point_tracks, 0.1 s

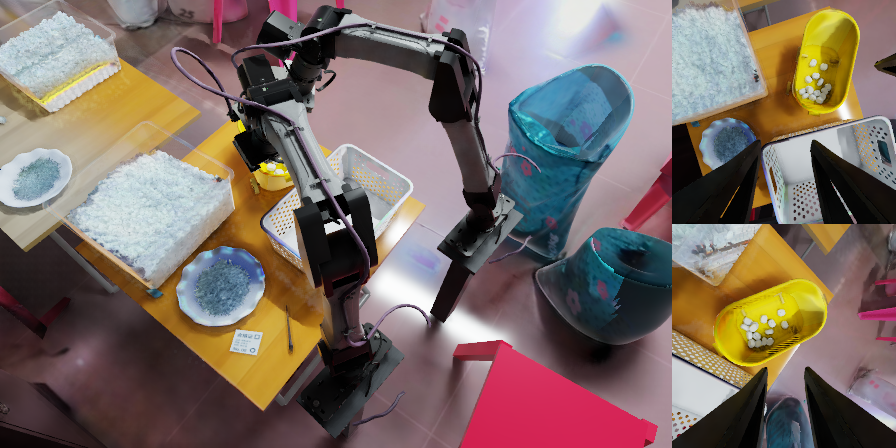R -102 -260 1043, -31 29 91, 0 -95 31, 36. L -146 -134 935, -25 20 95, 81 -49 32, 49. Camera 961, 0 -53 -84
0: (303.3, 74.6, 0.934)
1: (289.6, 117.3, 1.034)
2: (290.3, 94.9, 1.052)
10: (269.3, 132.6, 0.821)
11: (277.1, 148.3, 0.946)
12: (247.2, 163.7, 0.924)

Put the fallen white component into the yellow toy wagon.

0: (302.7, 76.1, 0.939)
1: (289.6, 119.1, 1.038)
2: (290.2, 96.4, 1.056)
10: (269.4, 132.6, 0.821)
11: (277.2, 148.2, 0.946)
12: (247.1, 163.8, 0.924)
